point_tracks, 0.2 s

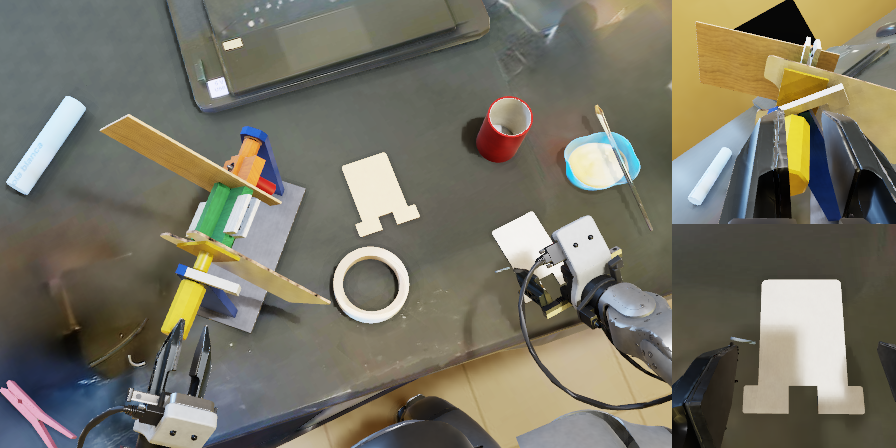R 268 43 964, -32 -35 88, 88 -45 14, 78. L -146 110 772, 20 -94 28, 89 30 35, 20. Camera 979, 0 -30 -95
0: (608.5, 300.2, 0.859)
1: (515.1, 276.3, 0.957)
2: (580.3, 240.9, 0.971)
10: (160.0, 454.7, 0.739)
11: (210.3, 338.0, 0.779)
12: (172.7, 328.3, 0.765)

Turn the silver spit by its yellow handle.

0: (608.4, 300.4, 0.859)
1: (514.8, 276.5, 0.957)
2: (580.4, 240.8, 0.972)
10: (156.0, 458.8, 0.748)
11: (210.4, 345.5, 0.794)
12: (170.6, 333.3, 0.770)
